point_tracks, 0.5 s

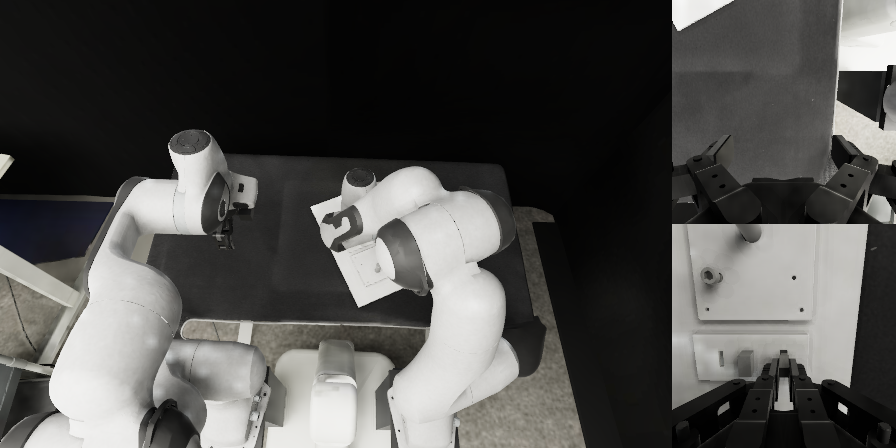R 55 42 1267, -1 48 88, -91 35 -20, 9. L -251 13 972, 0 47 88, -3 88 -47, 85. Camera 1177, 1 -48 -88
0: (355.5, 218.7, 1.162)
1: (357.5, 235.7, 1.270)
2: (349.3, 238.9, 1.264)
10: (220.5, 203.9, 0.866)
11: (229.6, 249.1, 0.947)
12: (236.1, 210.7, 0.996)

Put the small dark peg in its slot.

0: (355.5, 221.0, 1.171)
1: (356.2, 238.0, 1.279)
2: (350.6, 240.3, 1.274)
